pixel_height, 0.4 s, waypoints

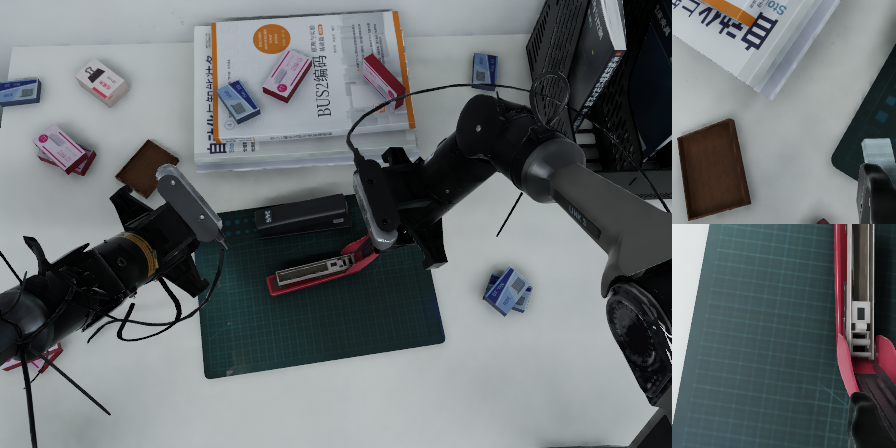R 57 761 300, -45 89 -13, -29 -1 96, 25. L -173 770 316, 23 75 62, 62 38 -69, 10. Camera 854, 0 93 38, 100 0 0

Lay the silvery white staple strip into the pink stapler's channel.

R381234092500500500497 L220238093488513506494
